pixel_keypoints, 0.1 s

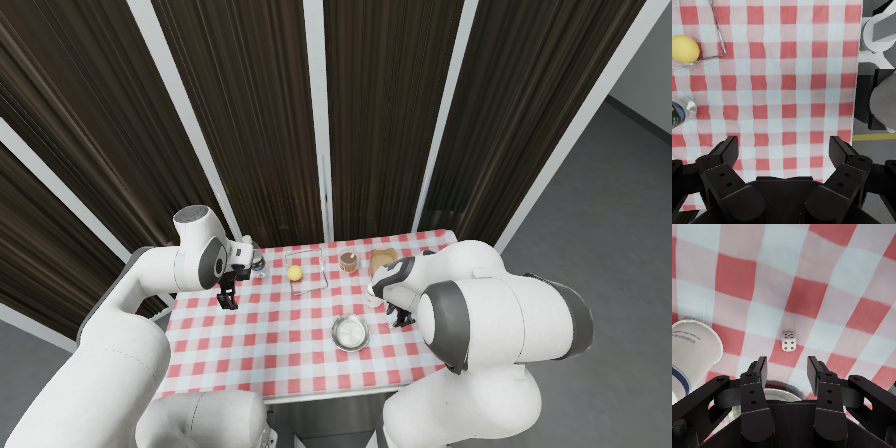R 201 327 1030, -21 71 67, 37 69 -62, 40. L -288 200 857, 5 68 73, 5 73 -68, 85. Camera 1066, -3 -66 -75

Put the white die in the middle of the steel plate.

R570611503552626506562652500
